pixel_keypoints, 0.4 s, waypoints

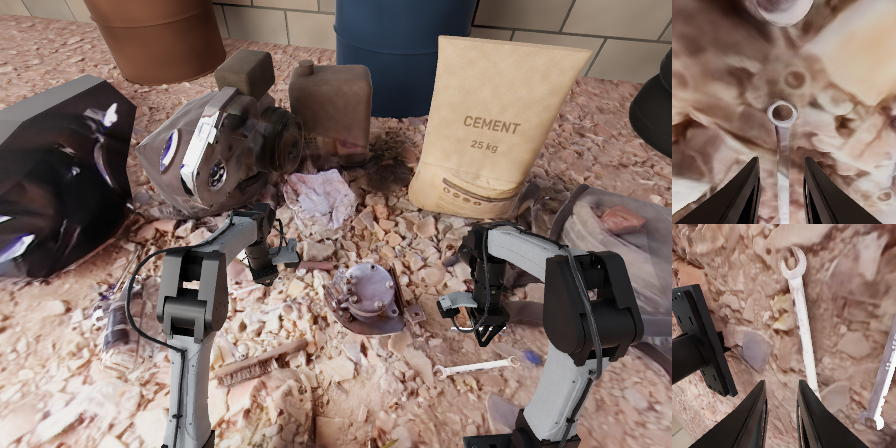R 325 254 747, 0 96 29, 9 -29 95, 23. L -193 152 941, 2 63 77, 36 72 -60, 32. Camera 850, -2 -64 -77

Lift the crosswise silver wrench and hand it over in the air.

R651597500648680495641659504 L426551519435596519431577514
